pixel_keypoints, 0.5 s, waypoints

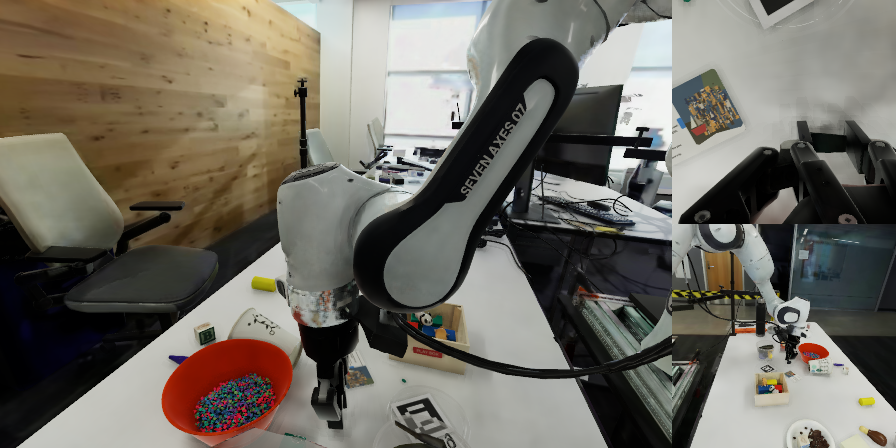R 3 267 467, 9 95 31, -17 32 -93, 31. Camera 430, 1 -94 -33

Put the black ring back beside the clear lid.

R521676480508766464504784527
